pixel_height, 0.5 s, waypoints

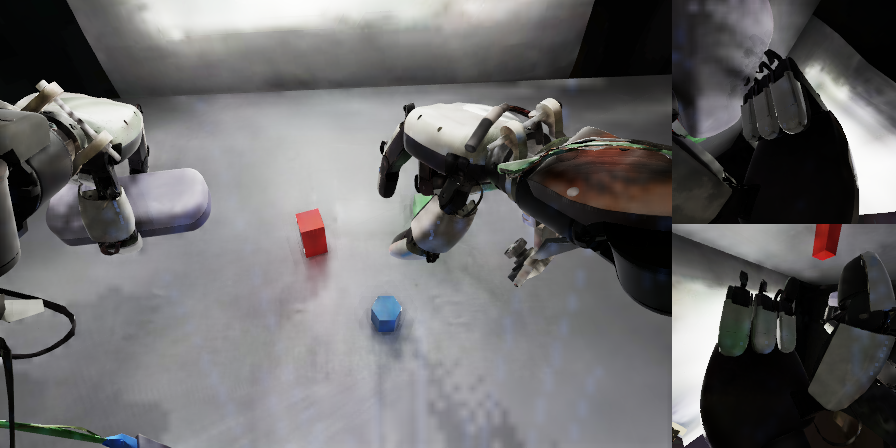R 42 361 257, -60 80 -6, 13 3 -99, 53, tips 16 106 82, 17 29 89, 22 76 16, 40 75 8, 57 72 -1. L -241 365 276, 37 93 3, -11 1 99, 65, tips 31 -114 76, 33 -21 79, 18 -74 12, 32 -73 -2, 46 -74 -15. Camera 483, -4 82 57, 100 5 0

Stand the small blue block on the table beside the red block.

R390293071499516487507t500500500 L130212118500500500457t500499500i500501500
